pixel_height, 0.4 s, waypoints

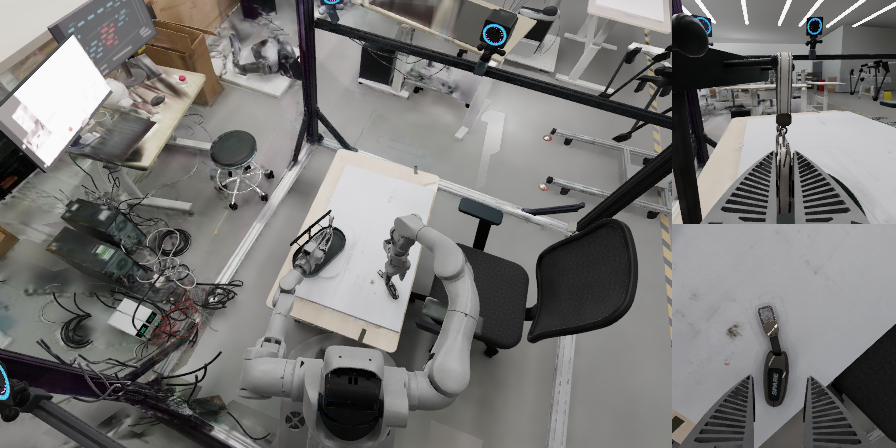R 280 1434 566, 6 99 -13, 93 -1 37, 62. L -7 1419 797, 50 16 85, 86 4 -51, 18. Camera 1500, 2 86 51, 100 -2 0

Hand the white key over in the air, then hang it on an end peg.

R394281066501500501501 L328233081500500498497
